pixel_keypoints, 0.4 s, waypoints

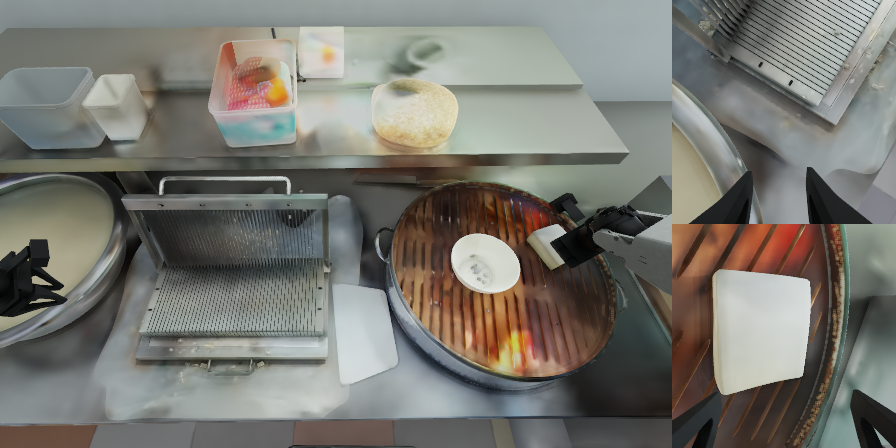R 557 43 763, 33 17 93, 82 -54 -19, 81. L -537 134 639, 36 34 87, 52 70 -49, 33. Base. Camera 849, 0 -57 -82

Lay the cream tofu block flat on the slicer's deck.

R765504521717543508758512529 L146586500225622498222585502
